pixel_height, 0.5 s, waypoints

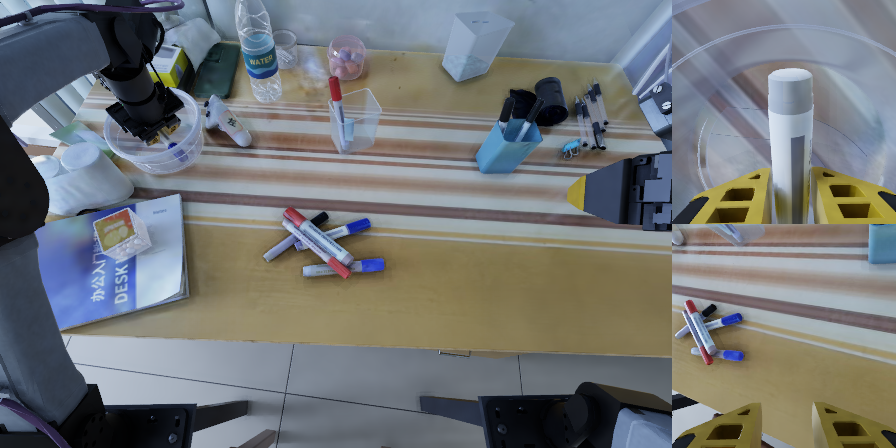R 278 316 190, -44 78 45, 90 41 18, 22. L -325 504 432, -20 96 19, 70 0 72, 16. Camera 545, 1 90 43, 100 -1 0

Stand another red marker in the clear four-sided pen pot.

R587194229500500500499 L160132043501500500515
